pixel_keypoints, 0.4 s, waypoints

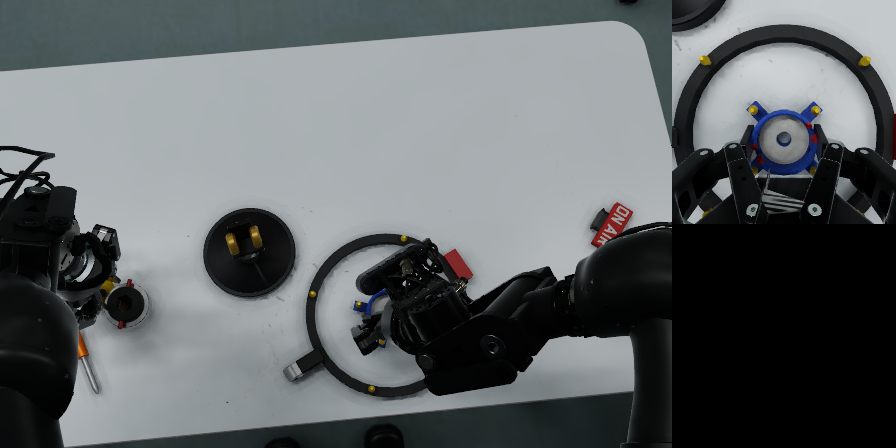R 70 118 1030, -18 0 98, 85 -51 16, 61. L -310 92 1004, 0 31 95, 28 -91 30, 37. Camera 1044, 0 -29 -96

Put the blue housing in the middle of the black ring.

R574643500536640503564614497 L243567499279574499264628500
